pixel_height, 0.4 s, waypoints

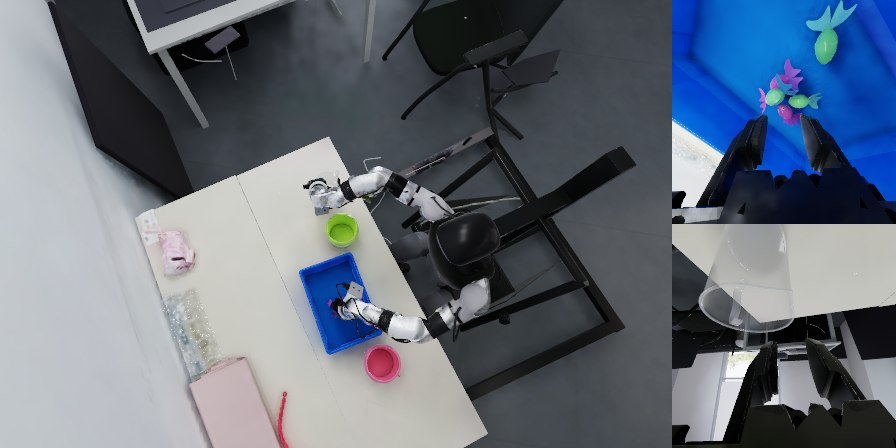R -70 1276 554, -14 75 65, -98 1 -22, 34. L 8 1370 124, -29 95 8, 85 30 -44, 36. Camera 1427, 0 95 30, 100 0 0

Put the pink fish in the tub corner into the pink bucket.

R316182151500500500499 L337311033498503499501
